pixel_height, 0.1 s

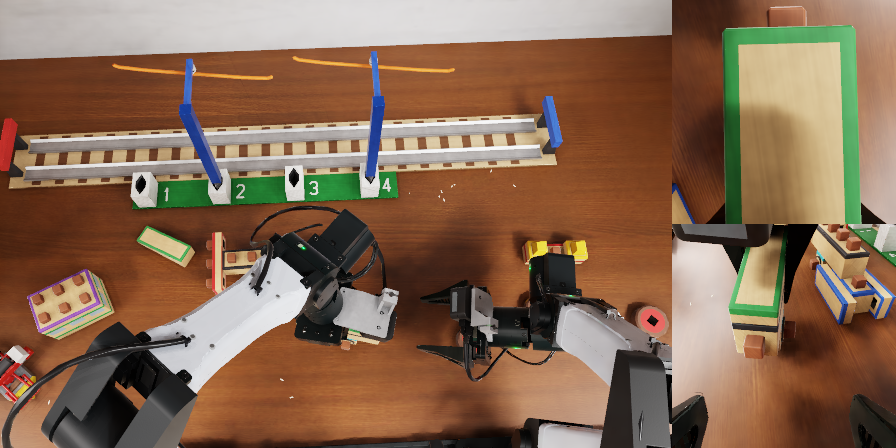R 133 822 172, -93 35 11, 12 1 99, 70. L 1 837 176, 22 97 -8, -20 -4 -98, 31. Camera 899, 0 93 37, 100 0 0

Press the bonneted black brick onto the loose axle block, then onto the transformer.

R427324077500500500501 L344311096503500497469
